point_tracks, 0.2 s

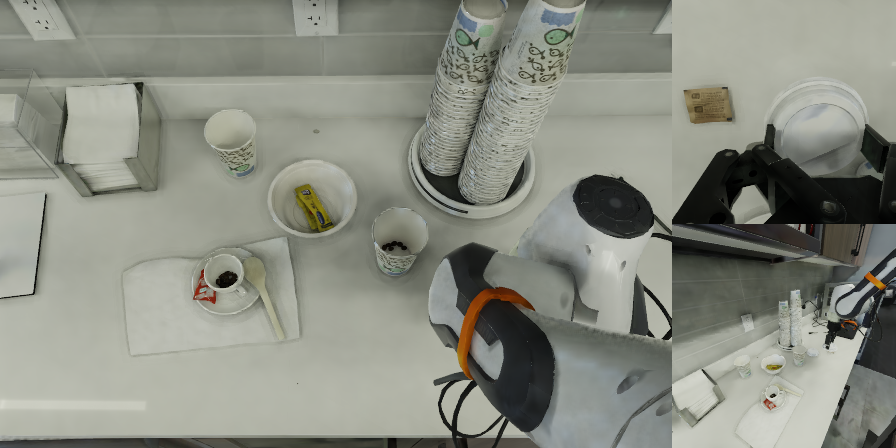R 233 130 790, -1 44 90, -100 1 -2, 74. Camera 893, -1 -45 -89
0: (527.5, 287.6, 0.682)
1: (533.3, 315.5, 0.791)
2: (467.5, 316.3, 0.789)

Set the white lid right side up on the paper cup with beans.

0: (509.8, 255.9, 0.673)
1: (506.2, 290.0, 0.780)
2: (467.7, 290.0, 0.781)
